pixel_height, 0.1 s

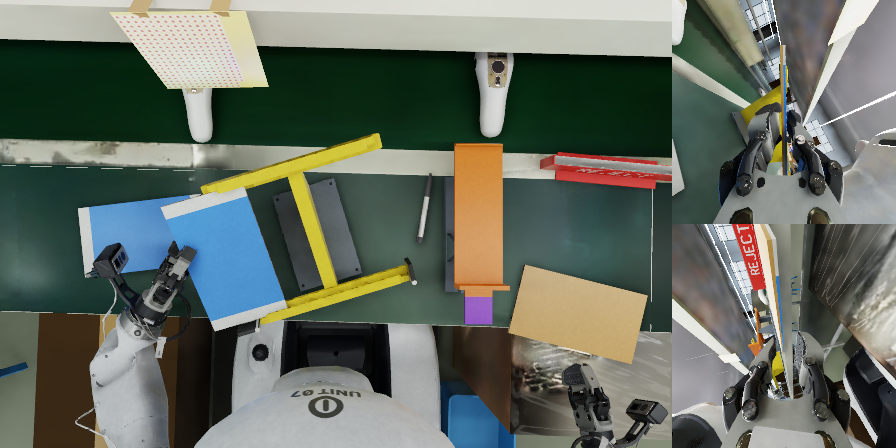R 479 957 -262, -11 24 97, -6 97 -24, 26. L -259 811 -24, 57 -25 78, 12 -92 -38, 6. Camera 962, -1 100 3, 100 1 0

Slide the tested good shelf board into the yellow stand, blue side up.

R581368004500500500501 L192250149500500500494
